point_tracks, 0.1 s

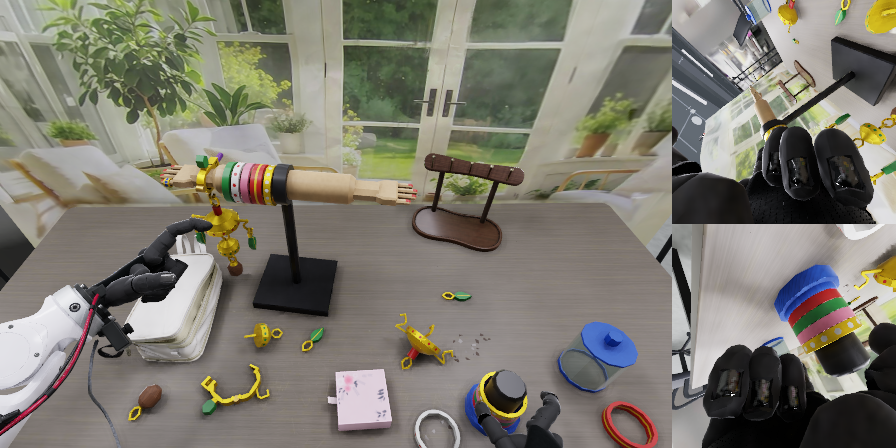R 282 316 580, -12 -17 98, -99 11 -10, 87, tips -57 -98 207, -44 -208 204, -10 -117 108, 4 -115 106, 15 -113 96. L -210 77 554, 99 6 -13, 13 -62 78, 93, tips -66 102 194, -46 217 193, -8 129 111, 4 125 97, 20 119 86. Camera 690, -1 -73 -68
0: (567.5, 486.7, 0.462)
1: (542.4, 415.1, 0.585)
2: (480.2, 426.3, 0.574)
3: (-0.057, -0.098, 0.207)
4: (-0.044, -0.208, 0.204)
5: (-0.010, -0.117, 0.108)
6: (0.004, -0.115, 0.106)
7: (0.015, -0.113, 0.096)
10: (127.9, 268.4, 0.569)
11: (214.1, 249.3, 0.598)
12: (182.6, 302.8, 0.510)
13: (-0.066, 0.102, 0.194)
14: (-0.046, 0.217, 0.193)
15: (-0.008, 0.129, 0.111)
16: (0.004, 0.125, 0.097)
17: (0.020, 0.119, 0.086)

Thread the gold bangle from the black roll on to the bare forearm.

0: (561.6, 479.7, 0.471)
1: (538.6, 410.6, 0.594)
2: (476.0, 421.8, 0.583)
3: (-0.056, -0.098, 0.207)
4: (-0.043, -0.208, 0.204)
10: (127.8, 268.4, 0.569)
11: (214.1, 249.3, 0.598)
12: (182.6, 302.8, 0.510)
